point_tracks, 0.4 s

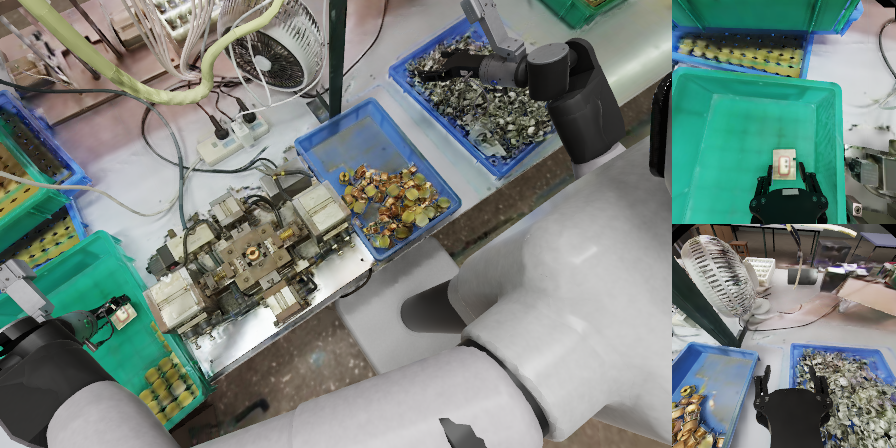R 225 -364 755, -53 -40 75, 74 -64 19, 70. L -480 189 712, -22 8 97, 68 -70 21, 49. Camera 736, 0 -31 -95
0: (479.6, 66.4, 0.665)
1: (420.9, 75.4, 0.747)
2: (448.1, 53.5, 0.764)
10: (84.1, 324.0, 0.596)
11: (126.0, 299.9, 0.719)
12: (99.4, 324.1, 0.705)

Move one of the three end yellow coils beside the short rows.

10: (90.6, 329.1, 0.582)
11: (127.0, 305.4, 0.704)
12: (113.5, 330.9, 0.694)
